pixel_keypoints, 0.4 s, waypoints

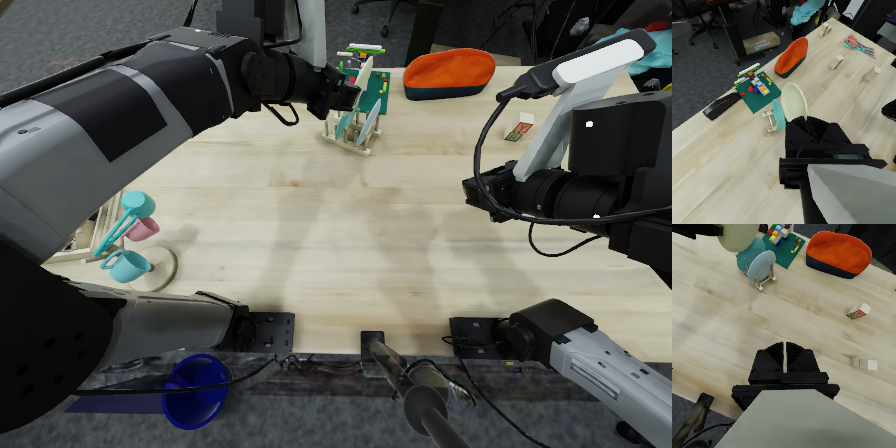R 229 -77 431, -19 -32 93, 92 -39 6, 4. L 26 -236 451, 64 -27 72, 67 66 -35, 4. Camera 532, -3 -38 -93

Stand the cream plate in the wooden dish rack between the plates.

R702454501631435501641429500 L468311583518326571512319567
